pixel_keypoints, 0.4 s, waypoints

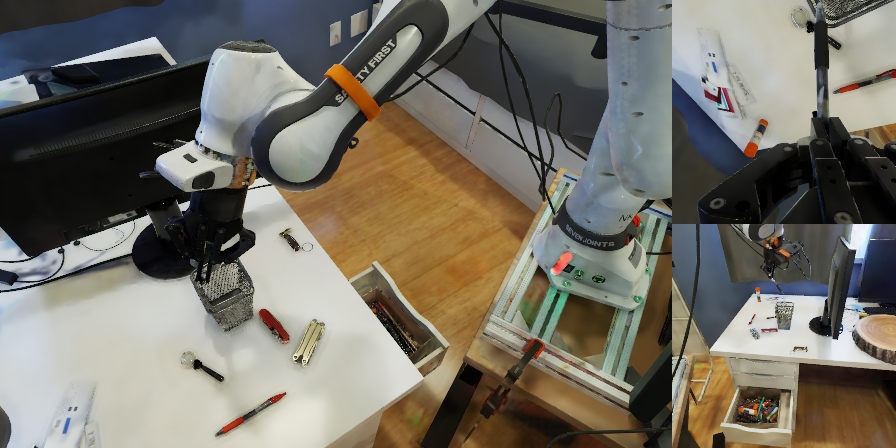R -204 75 713, -29 85 45, 95 20 23, 10. Camera 877, 0 -63 -77

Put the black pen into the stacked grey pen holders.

R372438541352537531363544517
